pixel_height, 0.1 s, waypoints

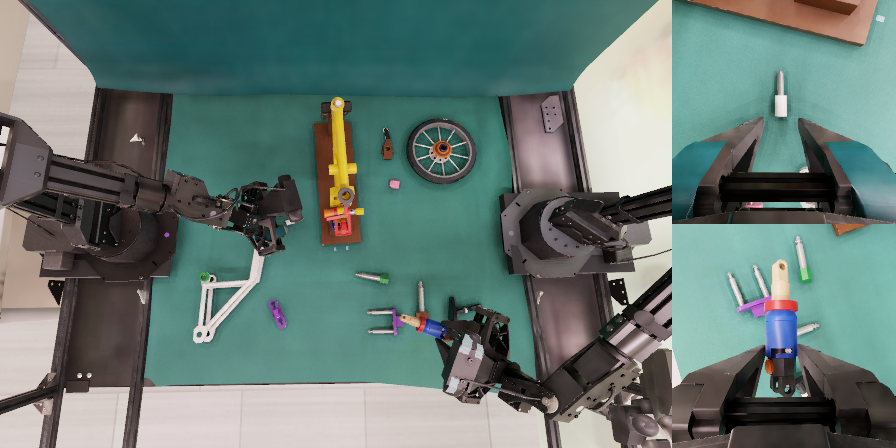R 211 658 -55, -41 84 36, 33 -23 92, 27. L -109 765 178, 40 91 13, 30 0 -96, 30. Camera 793, 2 97 22, 100 -2 0

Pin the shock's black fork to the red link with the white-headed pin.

R445333135500500500473 L286222022500500499499
